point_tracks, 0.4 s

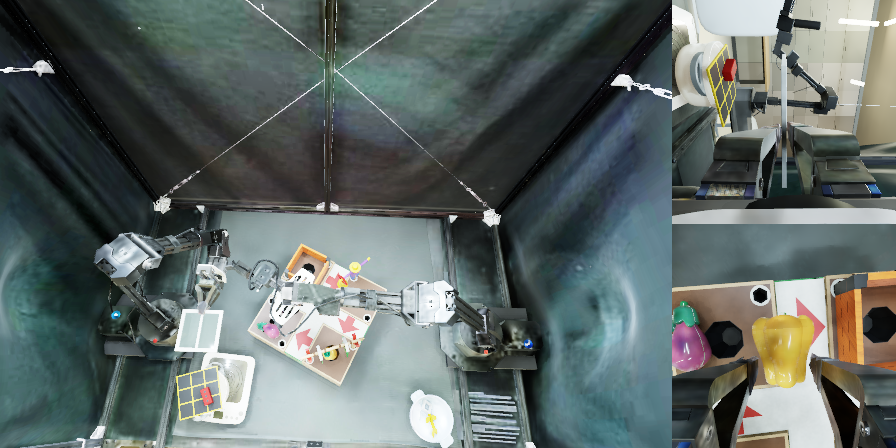R -127 216 1092, -20 25 95, 55 -77 32, 39. L -358 234 1035, -3 89 -45, 3 -44 -90, 4. Camera 1244, 3 -43 -90
0: (295.8, 297.6, 0.978)
1: (285.2, 309.0, 1.082)
2: (297.4, 291.7, 1.101)
10: (210.7, 268.9, 1.088)
11: (201.6, 310.0, 1.024)
12: (204.1, 312.2, 1.045)

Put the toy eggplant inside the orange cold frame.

0: (313.8, 261.8, 1.005)
1: (306.8, 268.9, 1.120)
2: (316.5, 257.0, 1.127)
10: (210.7, 268.8, 1.088)
11: (201.8, 310.2, 1.026)
12: (203.9, 312.0, 1.044)
